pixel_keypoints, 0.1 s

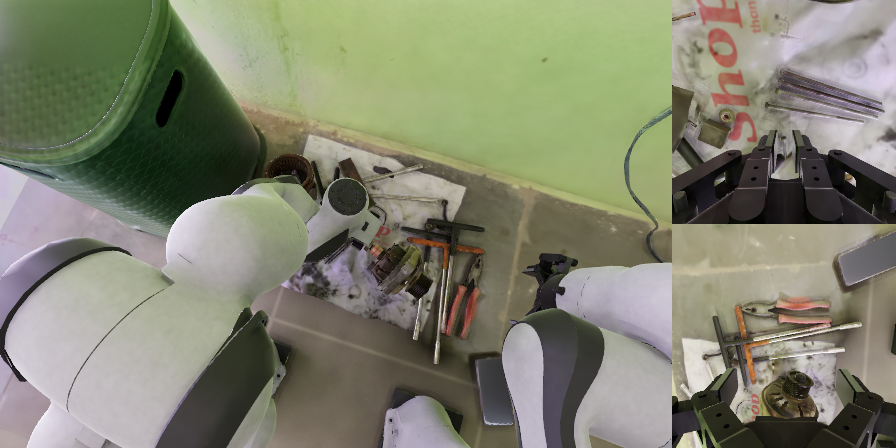R 327 129 571, 2 18 98, -34 93 -17, 85. L 3 7 892, -5 17 98, -50 85 -17, 15. Camera 921, 0 -21 -98

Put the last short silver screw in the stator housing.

L504491513498511511504496511
